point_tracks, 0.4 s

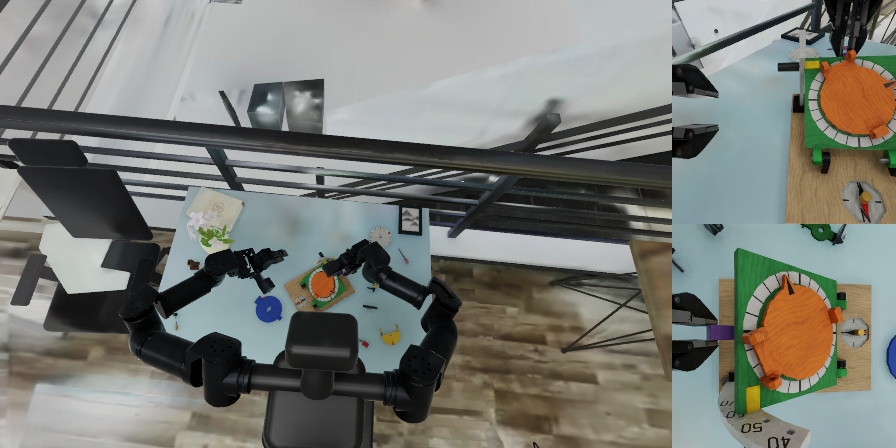R 35 192 1321, -21 46 86, -51 -80 31, 14. L -221 130 1302, 59 -7 81, -62 59 51, 26. Camera 1427, 2 -37 -93
0: (351.8, 259.6, 1.218)
1: (346.6, 273.7, 1.316)
2: (342.4, 266.9, 1.326)
10: (259.2, 260.6, 1.205)
11: (279.2, 258.7, 1.313)
12: (285.2, 252.6, 1.290)

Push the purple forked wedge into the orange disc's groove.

0: (349.7, 261.4, 1.221)
1: (343.8, 273.9, 1.321)
2: (341.3, 269.9, 1.327)
10: (259.3, 260.6, 1.205)
11: (279.1, 258.8, 1.314)
12: (285.3, 252.5, 1.290)
